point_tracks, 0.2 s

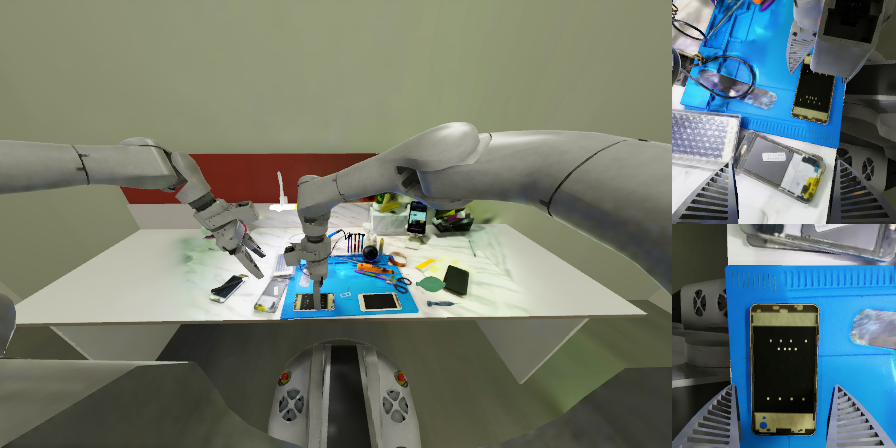R -61 248 676, 0 87 49, -2 -49 87, 87. L -245 131 630, 37 75 54, 25 48 -84, 91. Base. Camera 592, 0 -87 -49
0: (317.0, 269.0, 0.617)
1: (317.6, 308.3, 0.630)
2: (319.4, 283.4, 0.722)
10: (236.7, 237.9, 0.564)
11: (259.2, 276.4, 0.583)
12: (261.9, 253.9, 0.676)
base: (0.000, 0.000, 0.000)

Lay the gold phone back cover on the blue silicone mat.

0: (319.0, 264.5, 0.601)
1: (317.9, 305.3, 0.612)
2: (319.6, 279.9, 0.707)
10: (236.7, 237.9, 0.565)
11: (259.1, 276.6, 0.583)
12: (261.9, 253.7, 0.677)
base: (0.000, 0.000, 0.001)
